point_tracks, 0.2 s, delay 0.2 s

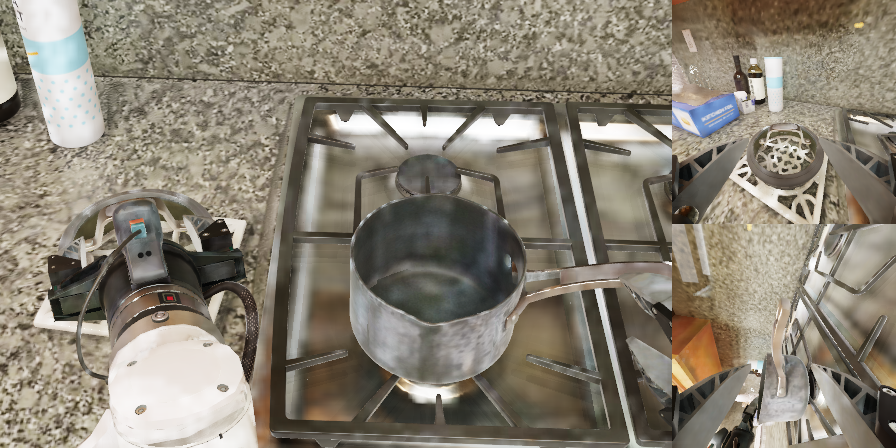R 230 75 701, -41 -49 77, 26 74 61, 73. L -170 13 766, -28 -40 87, 95 -21 22, 86. Camera 662, 0 -72 -69
0: (747.7, 421.6, 0.608)
1: (627.0, 277.6, 0.672)
2: (634.4, 358.8, 0.729)
10: (151.3, 306.6, 0.661)
11: (197.9, 225.9, 0.777)
12: (73.5, 251.8, 0.754)

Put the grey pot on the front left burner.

done
